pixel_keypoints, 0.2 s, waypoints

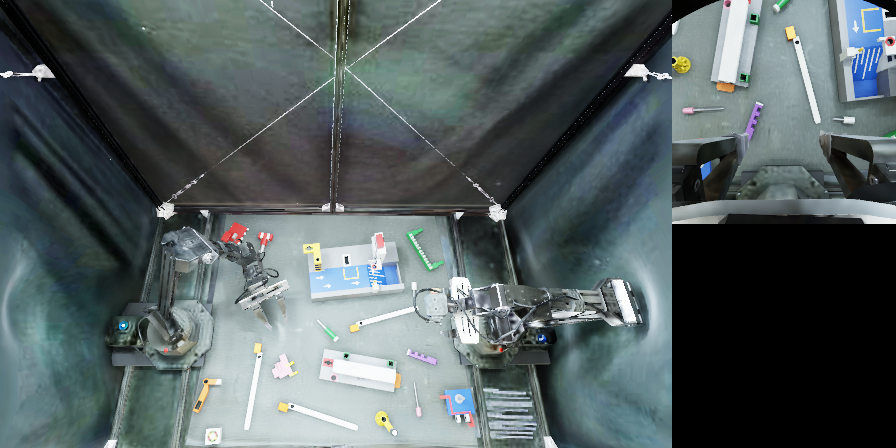R 270 239 966, -32 40 86, -1 -91 42, 62. L -174 297 1137, 43 88 -22, 90 -41 14, 39. Camera 1219, 3 -43 -90

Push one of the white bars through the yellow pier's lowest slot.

R635625500607665500604616500 L428599510443655510421661513
